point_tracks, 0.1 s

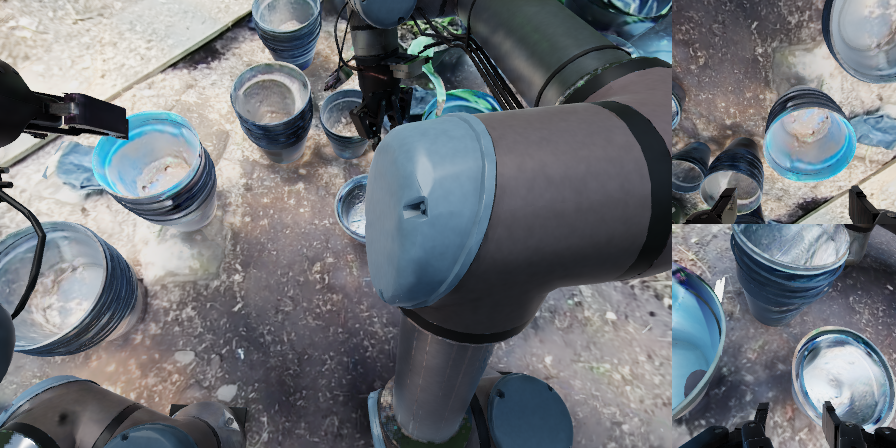R 99 -158 739, 18 78 60, -77 49 -41, 45. L -284 -108 427, 3 -7 100, -100 -4 3, 87. Camera 789, -2 -38 -92
0: (379.8, 81.8, 0.667)
1: (398.3, 136.7, 0.753)
2: (374.5, 150.2, 0.726)
10: (-16.7, 101.6, 0.307)
11: (39.1, 127.4, 0.429)
12: (131.8, 130.1, 0.426)

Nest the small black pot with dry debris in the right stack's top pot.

0: (381.8, 28.0, 0.676)
1: (391.0, 80.7, 0.783)
2: (368.9, 94.7, 0.759)
